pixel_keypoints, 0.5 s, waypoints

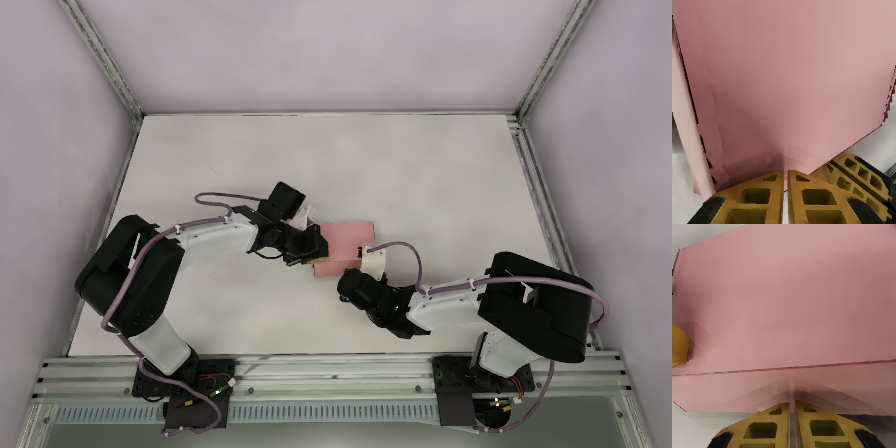R 37 114 886, -30 -30 90, 93 9 34, 0. L -26 73 877, 64 35 68, 77 -35 -54, 0. Camera 852, 0 -49 -87

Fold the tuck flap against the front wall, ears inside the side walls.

R531610512513564509521564507 L450523499491546500485550500
